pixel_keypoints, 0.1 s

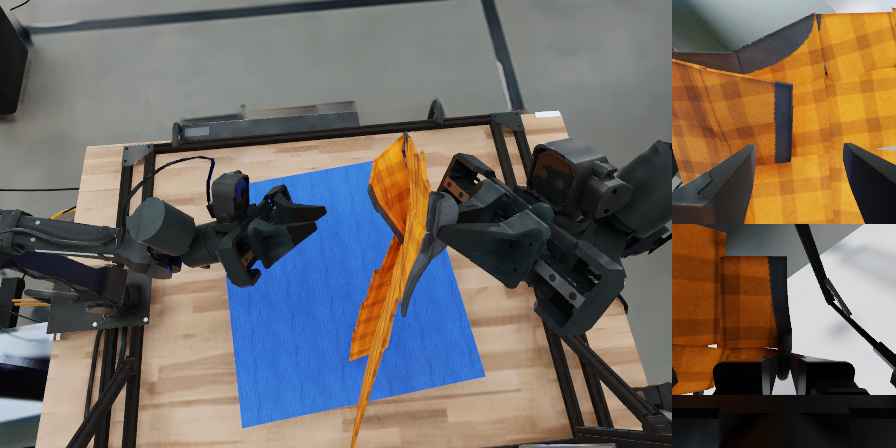R 84 4 347, -88 -7 -46, 35 56 -75, 11. L -29 -4 564, 92 -21 -34, -22 43 -87, 43. Camera 966, -2 -38 -92

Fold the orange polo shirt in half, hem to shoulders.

R709519500601497488614518513 L401522498473511494488477502
